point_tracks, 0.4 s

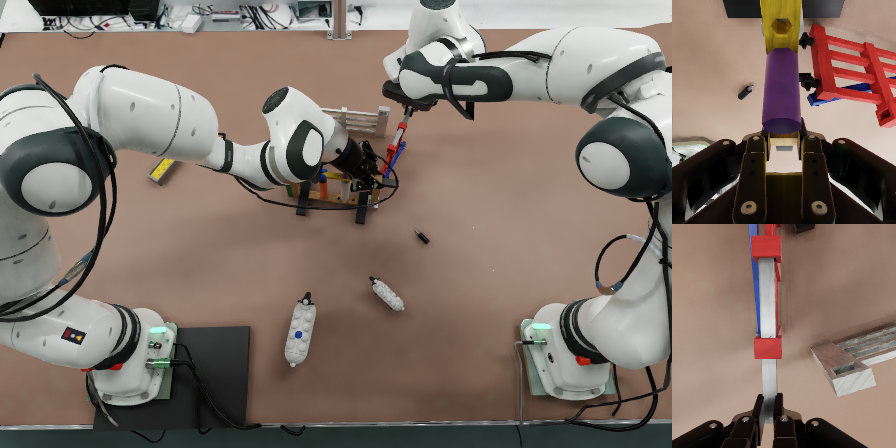R 202 -311 1098, 2 36 93, -91 -38 16, 12. L 107 -108 999, 64 36 68, 16 -93 34, 25. Camera 1055, 0 -34 -94
0: (417.2, 80.5, 0.986)
1: (415.1, 112.7, 1.095)
2: (404.2, 108.8, 1.100)
10: (349.3, 157.8, 0.918)
11: (379.9, 172.6, 1.007)
12: (377.6, 188.7, 0.992)

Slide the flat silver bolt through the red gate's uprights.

0: (415.1, 84.9, 0.980)
1: (411.0, 116.1, 1.091)
2: (404.0, 113.6, 1.094)
10: (349.2, 157.8, 0.917)
11: (379.1, 177.1, 1.003)
12: (378.2, 184.2, 0.996)
